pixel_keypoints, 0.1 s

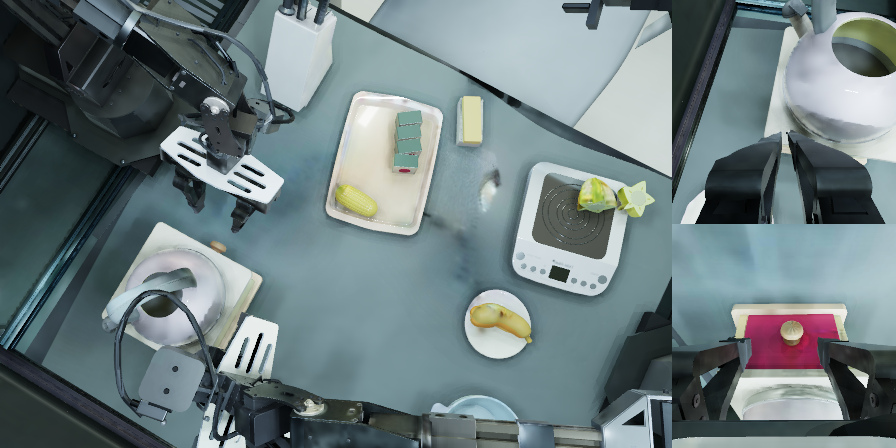R -162 -11 674, -20 53 82, 88 47 -9, 50. L -165 168 595, -65 -9 75, 33 -93 17, 3. Camera 766, -1 -18 -98

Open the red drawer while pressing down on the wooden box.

R385430524362491518402524521 L400754523353692518347713519
